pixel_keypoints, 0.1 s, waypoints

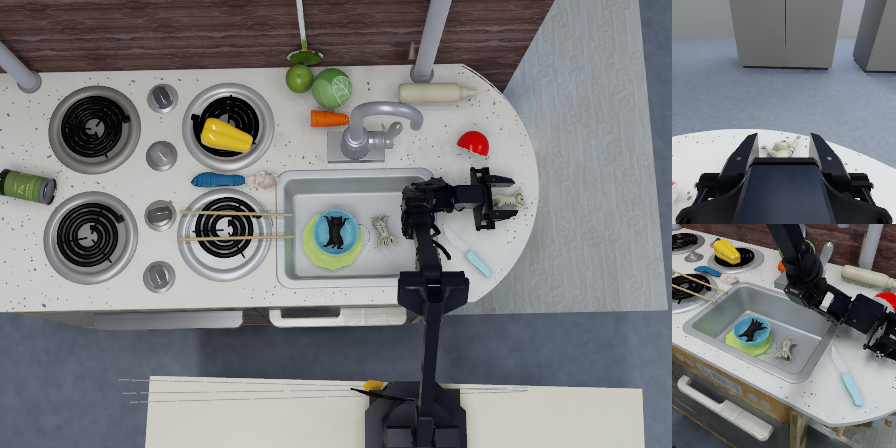R 271 -40 1321, 97 -2 25, 7 98 -19, 43. Camera 1321, -1 -19 -98

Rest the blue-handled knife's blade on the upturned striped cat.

R599454449661455474651517478
